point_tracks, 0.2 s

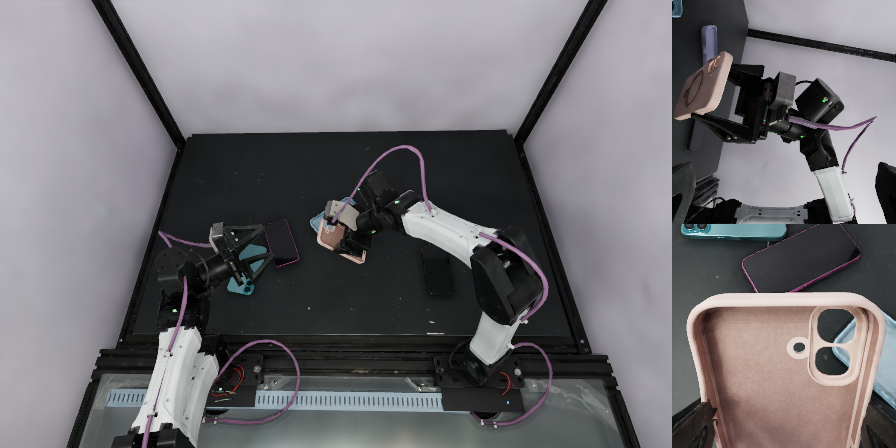R 11 33 935, -62 32 71, 16 -84 51, 76. L -160 45 806, 83 -47 31, -8 -64 -77, 93. Camera 940, -3 -52 -86
0: (373.1, 221.9, 0.850)
1: (337.2, 253.6, 0.911)
2: (343.1, 221.2, 0.960)
10: (211.9, 272.6, 0.769)
11: (256.6, 228.2, 0.763)
12: (268.6, 259.0, 0.849)

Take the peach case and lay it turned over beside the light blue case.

0: (370.5, 224.7, 0.857)
1: (345.0, 258.9, 0.932)
2: (343.8, 226.8, 0.970)
10: (211.9, 272.6, 0.769)
11: (256.5, 228.1, 0.762)
12: (268.7, 259.1, 0.849)
